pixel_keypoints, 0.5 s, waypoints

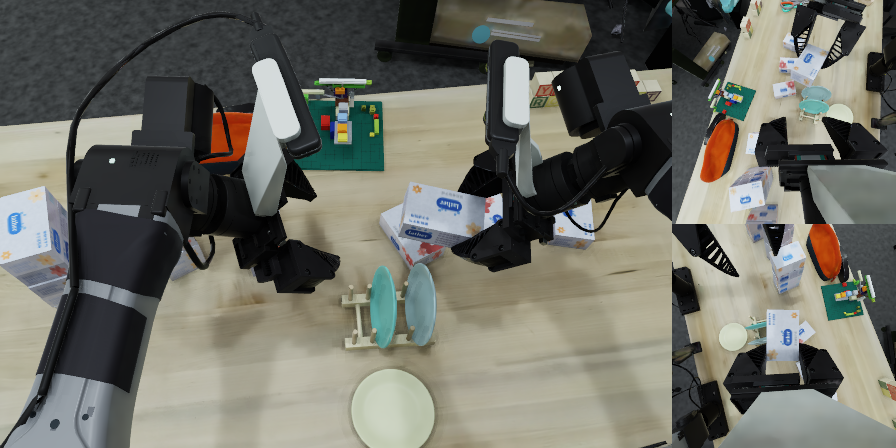R 150 -3 651, -63 29 72, 15 -87 48, 60. L -18 -1 609, 66 11 74, 32 86 -41, 80. Camera 768, 0 -49 -87

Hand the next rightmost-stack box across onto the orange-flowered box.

R754479569665502610695465579 L380572526477543556406486532
